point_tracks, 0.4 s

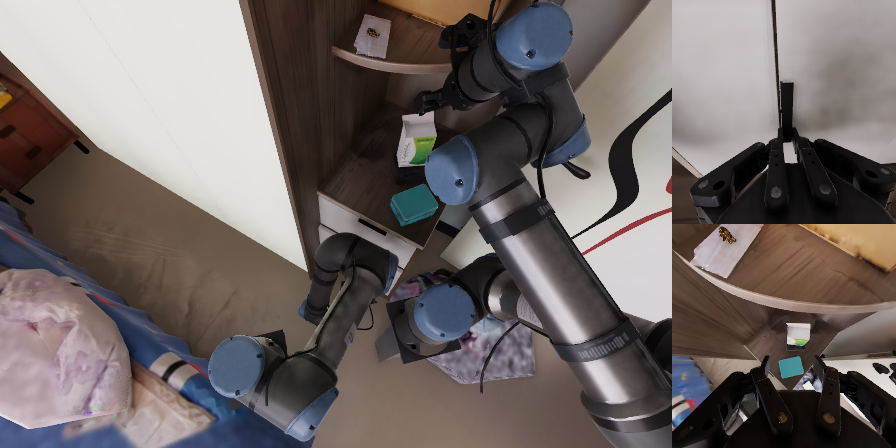R 212 -243 712, -10 -6 99, 98 -19 8, 69. L 77 113 1287, 18 -89 41, 0 42 91, 15. Camera 1648, 0 -42 -91
0: (464.9, 88.5, 0.592)
1: (417.4, 111.1, 0.708)
2: (457.9, 104.1, 0.715)
10: (351.1, 284.9, 1.238)
11: (356.2, 255.7, 1.303)
12: (356.7, 252.5, 1.271)

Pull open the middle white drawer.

0: (464.9, 88.6, 0.593)
1: (417.5, 111.1, 0.708)
2: (457.8, 104.2, 0.715)
10: (342.0, 300.2, 1.215)
11: (347.6, 270.3, 1.287)
12: (348.1, 266.2, 1.241)
